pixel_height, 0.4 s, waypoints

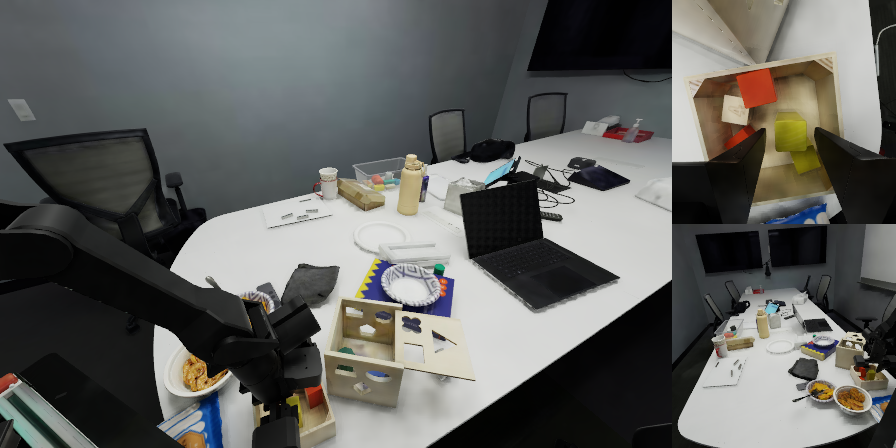R -95 500 212, 22 98 5, 21 0 -98, 44. Camera 567, -1 52 85, 100 3 0

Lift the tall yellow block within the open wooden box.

R290406066500499500470
